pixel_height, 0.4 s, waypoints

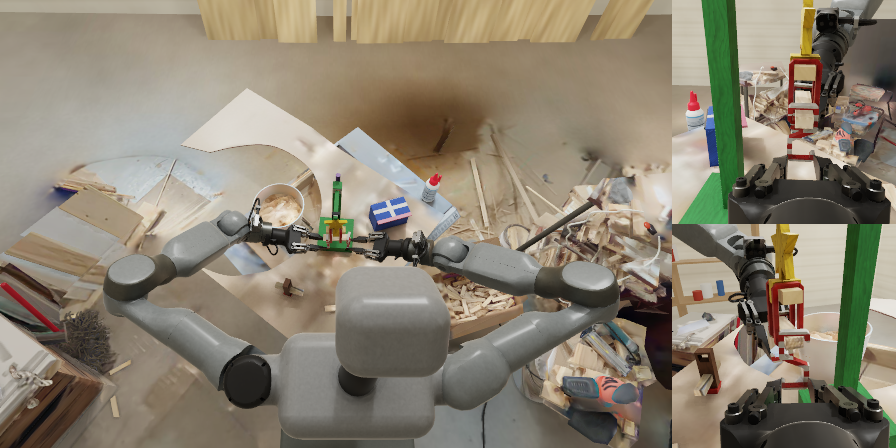R 40 1159 549, -90 35 25, 27 0 96, 30. L -43 1165 555, 95 32 -1, 0 -2 -100, 30. Camera 1295, 0 88 47, 100 1 0

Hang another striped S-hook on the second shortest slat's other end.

R349243136500485500470 L324244130500500500470
